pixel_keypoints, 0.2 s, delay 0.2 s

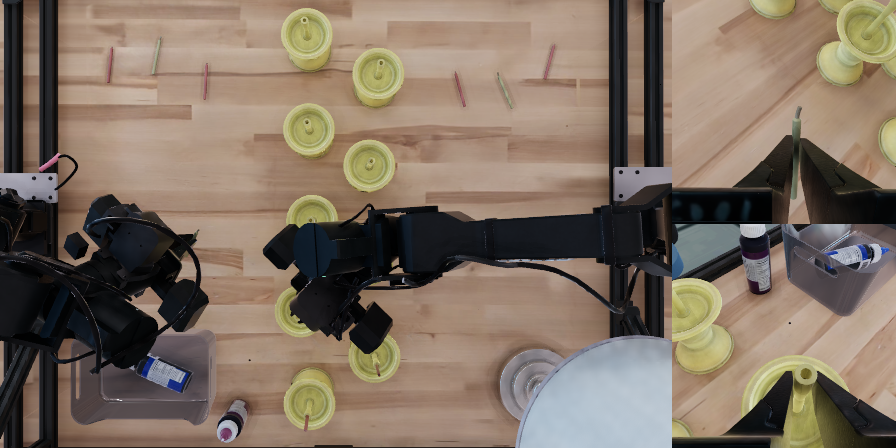R -47 120 741, -55 57 61, -71 -70 1, 10. L -196 26 719, 51 -31 80, 71 68 -18, 3. Camera 852, 0 0 -100

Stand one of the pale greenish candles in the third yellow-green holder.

R515563500471641500460624500 L289631498378576477370559475
